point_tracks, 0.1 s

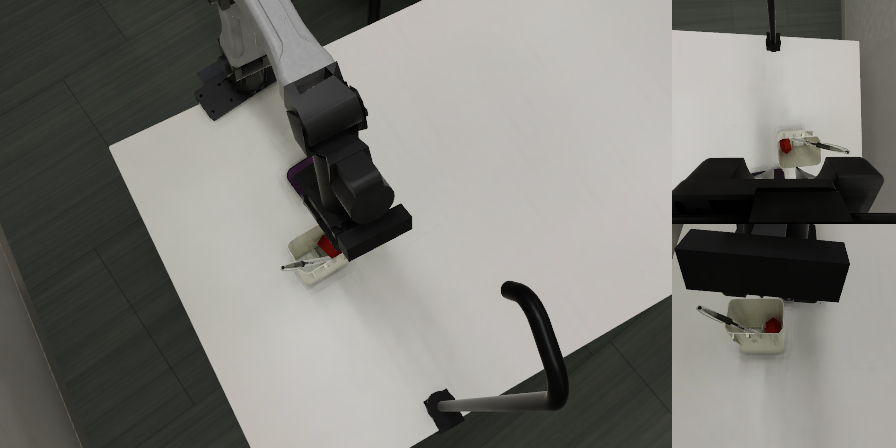R -1 -9 918, 11 61 79, -87 44 -21, 32. Camera 1041, 1 -29 -96
0: (324.6, 161.6, 0.824)
1: (350.6, 210.0, 0.923)
2: (319.4, 225.6, 0.912)

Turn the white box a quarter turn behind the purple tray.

0: (326.4, 182.0, 0.866)
1: (355.1, 220.3, 0.968)
2: (326.0, 237.6, 0.960)
